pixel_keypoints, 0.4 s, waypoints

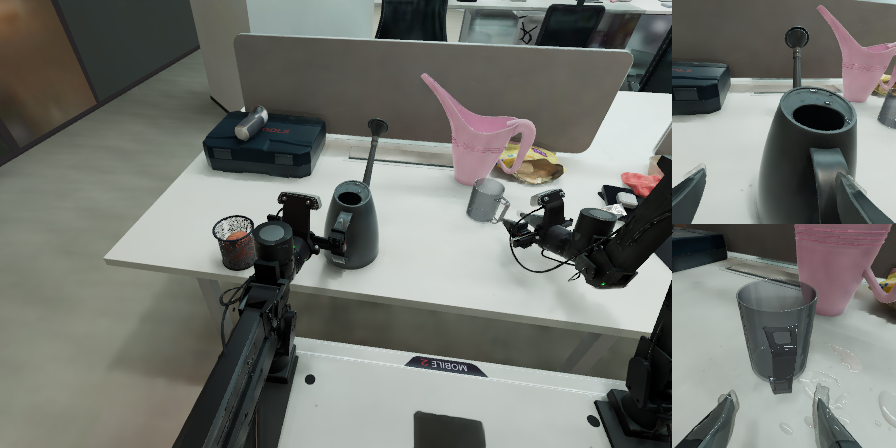R 439 -10 869, -38 -40 83, 92 -26 30, 51. L -36 -11 730, 35 -54 76, 93 19 -30, 87. Camera 622, 0 -76 -65

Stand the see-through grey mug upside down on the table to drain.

R707516545656490542675481539
